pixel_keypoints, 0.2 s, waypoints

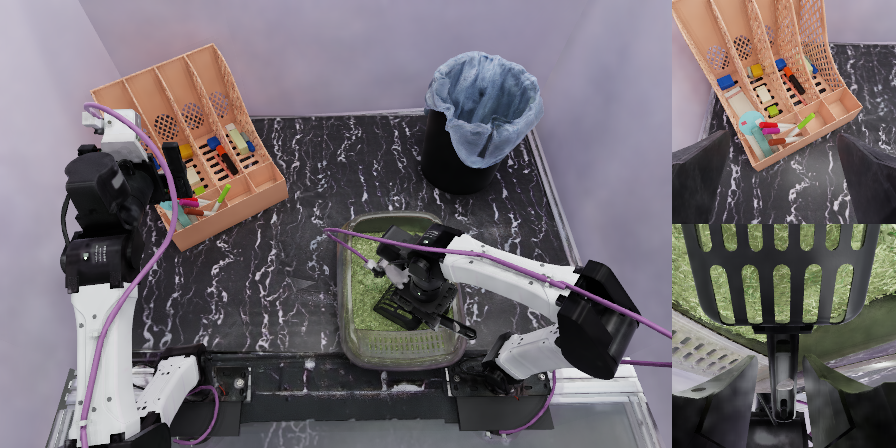R 205 190 887, 8 54 84, 60 -69 39, 40. L -314 -99 752, -7 -70 72, 100 -5 5, 88. Camera 952, -2 -51 -86

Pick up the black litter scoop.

R604600510591653509605623506 L302485500
